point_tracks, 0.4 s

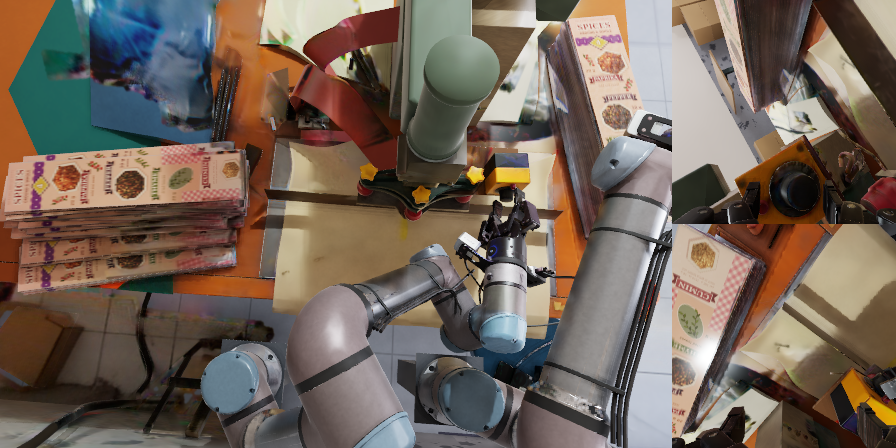R 517 -117 868, -16 -4 99, -84 53 -11, 88. L 361 -50 992, 22 -82 52, -51 36 78, 53. Camera 1202, -3 -25 -97
0: (674.5, 153.3, 0.749)
1: (640.4, 145.2, 0.874)
2: (595.0, 175.3, 0.861)
10: (506.3, 248.7, 0.929)
11: (494.6, 206.8, 1.020)
12: (522.2, 192.8, 0.963)

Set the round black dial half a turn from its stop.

0: (674.6, 153.3, 0.750)
1: (640.4, 145.2, 0.874)
2: (595.1, 175.3, 0.862)
10: (487.2, 249.6, 0.966)
11: (502.0, 207.0, 1.034)
12: (504.8, 191.5, 0.972)
